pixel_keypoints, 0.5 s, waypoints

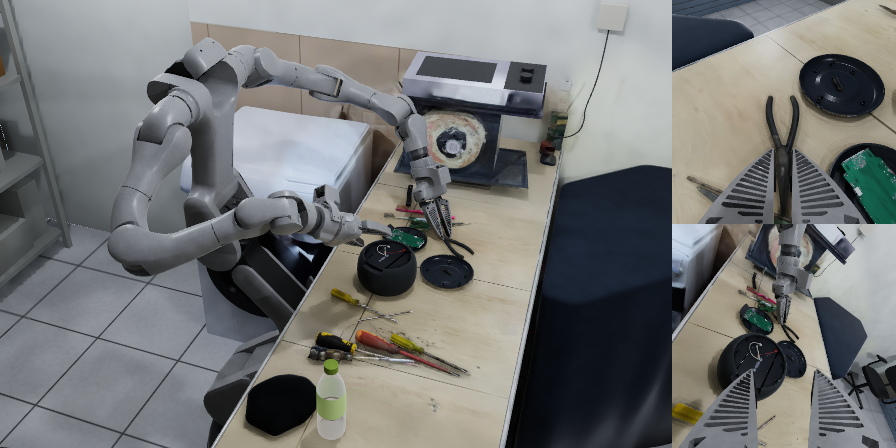R 96 33 1759, 62 18 76, 77 -32 -55, 76. L 326 30 2100, 30 95 6, -85 30 -43, 20. Camera 1230, 0 -83 -56

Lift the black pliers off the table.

R509507500522529501554510499 L590429467599490468605487463
